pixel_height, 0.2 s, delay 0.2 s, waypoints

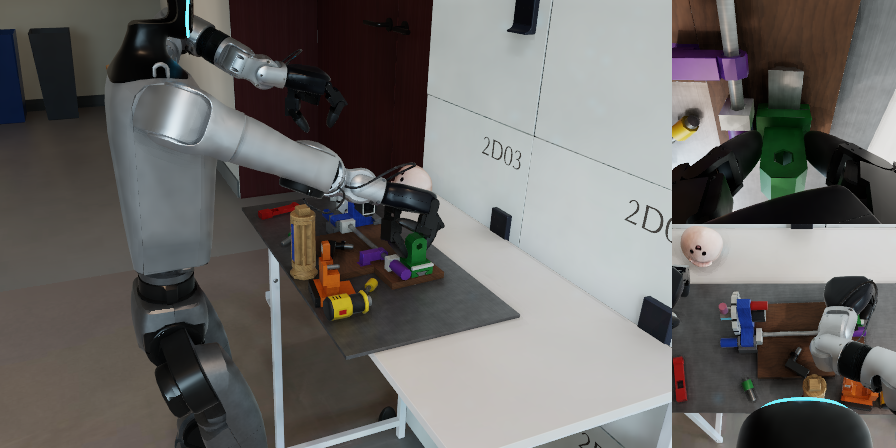R 136 464 945, 11 98 -19, 90 -1 44, 27, tips -15 67 127, -16 103 125, -50 44 59. L -32 315 1206, 16 99 1, 98 -16 12, 35, tips 10 61 124, 12 104 130, 46 41 54. Camera 514, 0 40 92, 100 -1 0

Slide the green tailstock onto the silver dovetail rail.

R412249051501501500473t500501500i500501500m500500500 L318125199500501500505t500500500i500500500m500500500
